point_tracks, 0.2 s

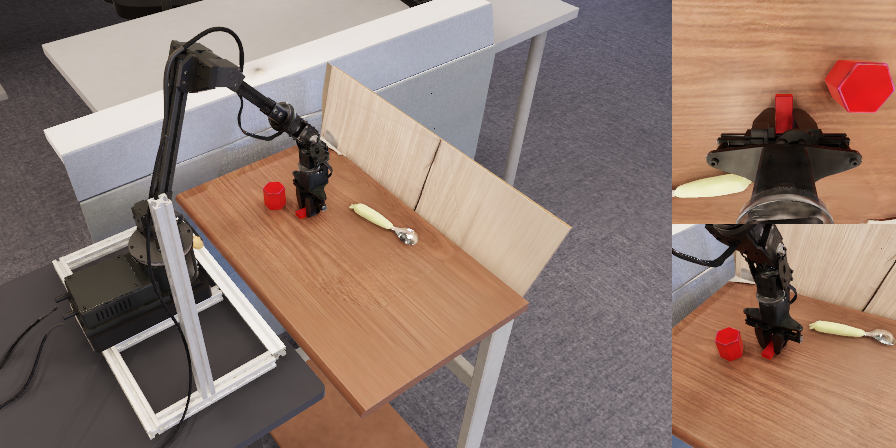R -50 -32 1214, 0 75 66, -58 -54 61, 16. Camera 798, -1 -75 -67
0: (307.9, 154.5, 1.134)
1: (314.9, 212.0, 1.203)
2: (304.3, 202.0, 1.224)

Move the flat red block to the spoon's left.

0: (308.0, 153.2, 1.132)
1: (320.5, 215.8, 1.190)
2: (299.4, 195.5, 1.234)
